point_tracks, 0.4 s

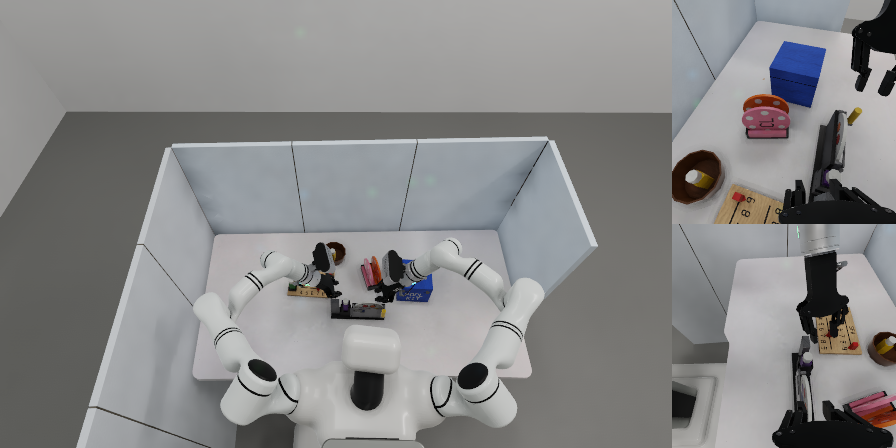R 138 231 1280, -48 49 73, 3 -82 57, 25. L 3 221 1352, 53 35 77, 26 80 -55, 36. Camera 1381, -2 -57 -82
0: (400.6, 280.7, 1.193)
1: (378.5, 301.2, 1.268)
2: (378.1, 288.5, 1.293)
10: (316.9, 279.8, 1.260)
11: (339.0, 295.6, 1.337)
12: (334.7, 281.1, 1.367)

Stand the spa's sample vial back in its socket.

0: (400.6, 280.7, 1.193)
1: (378.5, 301.3, 1.267)
2: (378.1, 288.3, 1.293)
10: (321.5, 282.5, 1.259)
11: (342.9, 301.5, 1.328)
12: (341.0, 286.1, 1.361)
